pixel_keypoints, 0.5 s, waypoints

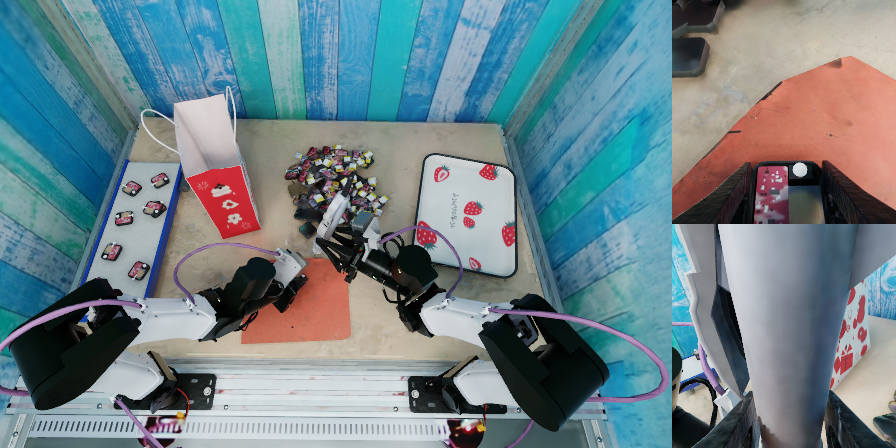R -21 24 712, -87 -47 18, 47 -66 58, 32. L -89 123 851, 56 -19 81, 69 64 -33, 37. Camera 839, 2 -47 -88

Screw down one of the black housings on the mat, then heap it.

R567582455507548476511536450 L438548467478528478461511472
